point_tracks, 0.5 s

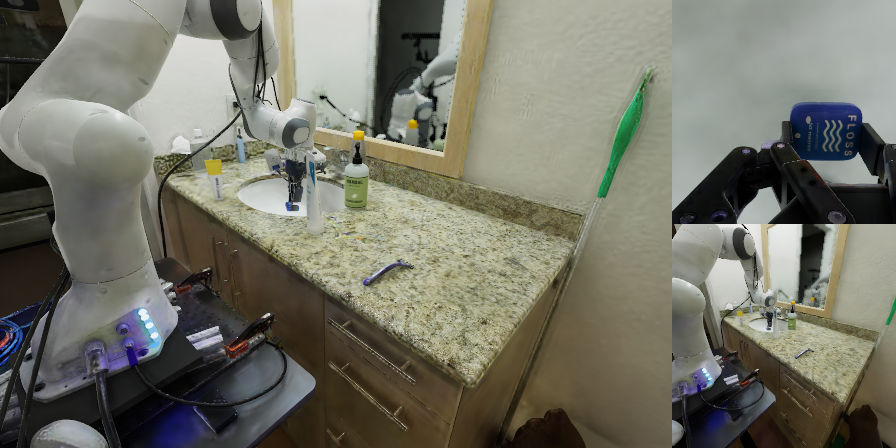R -150 -69 1140, -16 85 50, -27 -52 81, 52. Camera 382, 1 -90 -44
0: (296.3, 171.9, 1.081)
1: (294.6, 209.1, 1.111)
2: (291.1, 199.4, 1.170)

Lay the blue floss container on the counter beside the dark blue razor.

0: (308.0, 153.4, 0.976)
1: (304.8, 192.4, 1.021)
2: (302.8, 188.1, 1.048)
